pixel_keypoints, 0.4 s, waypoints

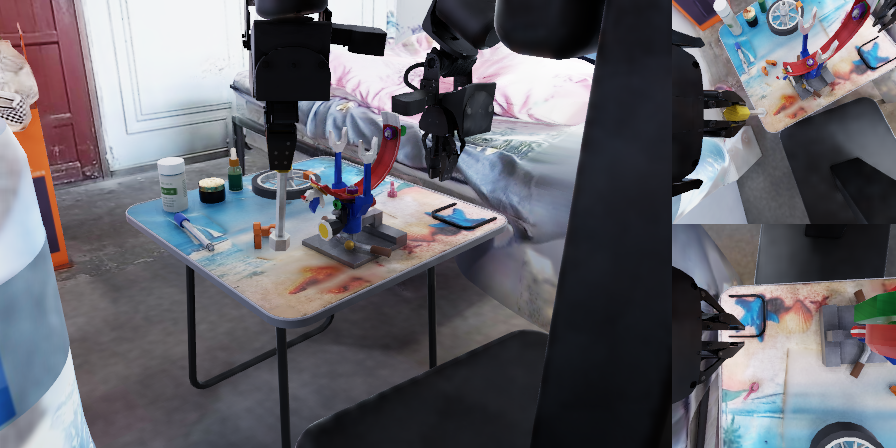R 203 -100 1164, -2 92 39, -65 -31 69, 17. L -76 -93 803, -5 87 48, 19 48 -85, 24. Camera 461, 0 -92 -40

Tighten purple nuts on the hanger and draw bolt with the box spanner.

R610339503612433502596424505 L442294521445430527443421502
